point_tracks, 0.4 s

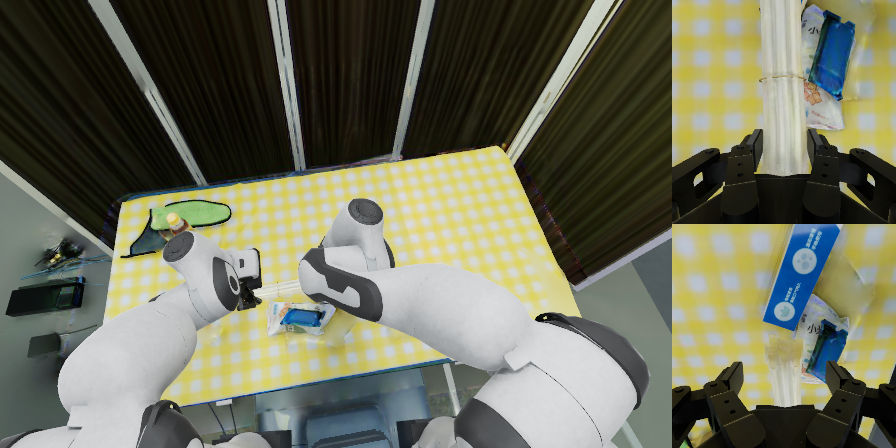R -33 133 997, -27 48 83, 12 88 -47, 74. L -212 180 1014, 27 42 87, 16 87 -47, 39. Camera 1110, -1 -47 -88
0: (335.9, 256.3, 0.897)
1: (321.4, 258.8, 1.019)
2: (325.4, 292.7, 0.975)
10: (232.9, 278.6, 0.910)
11: (256.4, 302.9, 1.000)
12: (255.0, 281.7, 1.028)

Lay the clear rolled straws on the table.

0: (367.1, 262.8, 0.898)
1: (346.8, 263.1, 1.019)
2: (349.9, 297.5, 0.976)
10: (211.3, 289.4, 0.904)
11: (236.5, 305.8, 1.003)
12: (236.3, 298.5, 1.013)
